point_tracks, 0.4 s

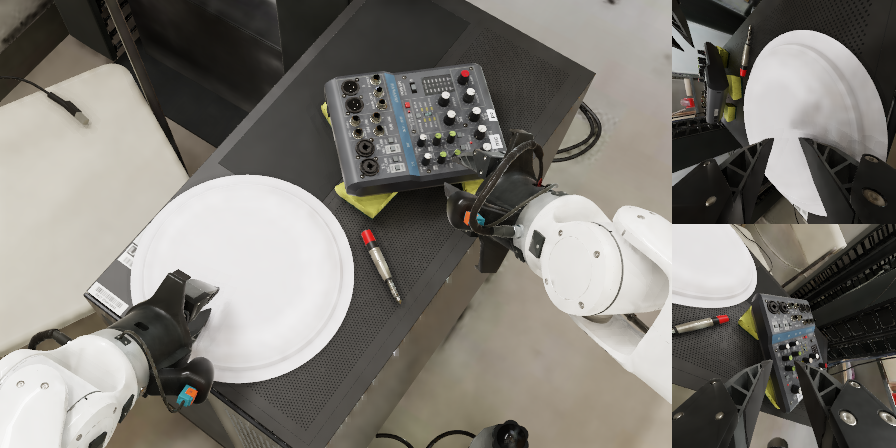R 138 -52 915, -41 -36 84, 19 -93 -31, 28. L -145 86 918, 40 -28 87, -34 84 43, 30. Camera 902, 0 -43 -90
0: (528.0, 215.1, 0.814)
1: (457.1, 196.8, 0.922)
2: (467.3, 155.6, 0.907)
10: (137.9, 347.3, 0.814)
11: (197.7, 320.6, 0.929)
12: (210.4, 284.0, 0.908)

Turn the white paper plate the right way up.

0: (499.7, 251.0, 0.813)
1: (430.3, 226.6, 0.919)
2: (450.9, 189.2, 0.911)
10: (117.9, 372.8, 0.805)
11: (180.6, 342.6, 0.921)
12: (193.0, 306.6, 0.899)
